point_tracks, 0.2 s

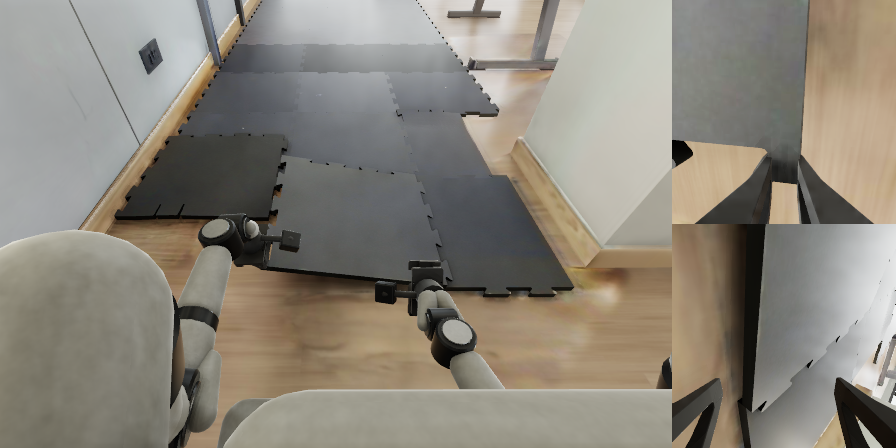R 192 133 785, 0 -11 99, -1 -99 -11, 74. L -178 95 807, 10 58 81, 0 81 -58, 15. Base. Camera 753, 0 -70 -71
0: (431.4, 296.9, 0.665)
1: (416.8, 299.4, 0.790)
2: (417.4, 260.8, 0.779)
10: (247.0, 235.8, 0.710)
11: (261.8, 269.4, 0.797)
12: (263.6, 256.9, 0.817)
base: (0.000, 0.000, 0.000)

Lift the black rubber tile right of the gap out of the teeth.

0: (431.3, 297.4, 0.667)
1: (416.7, 300.1, 0.791)
2: (417.4, 261.3, 0.781)
10: (246.4, 235.7, 0.709)
11: (261.5, 265.7, 0.802)
12: (262.5, 258.4, 0.813)
